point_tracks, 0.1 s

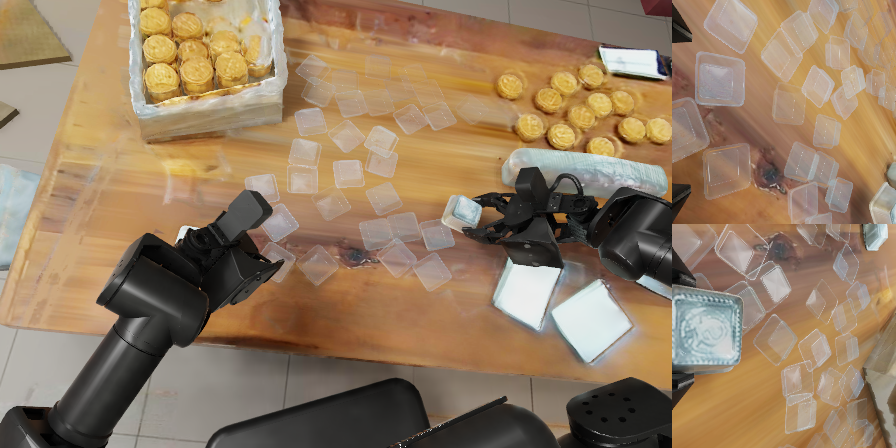R 272 -14 1022, -76 -4 65, 39 -83 40, 62. L -129 30 921, 42 -12 90, 62 76 -19, 98. Camera 990, 16 -36 -92
0: (532.0, 219.3, 0.943)
1: (465.8, 234.5, 1.006)
2: (477.3, 200.5, 1.038)
10: (223.1, 251.9, 0.814)
11: (284.1, 265.7, 0.910)
12: (245.4, 215.6, 0.932)

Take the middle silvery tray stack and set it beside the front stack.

0: (545.6, 223.5, 0.950)
1: (482.4, 225.3, 1.024)
2: (490.3, 209.5, 1.041)
10: (217.1, 257.1, 0.815)
11: (278.8, 266.6, 0.913)
12: (236.8, 219.5, 0.933)
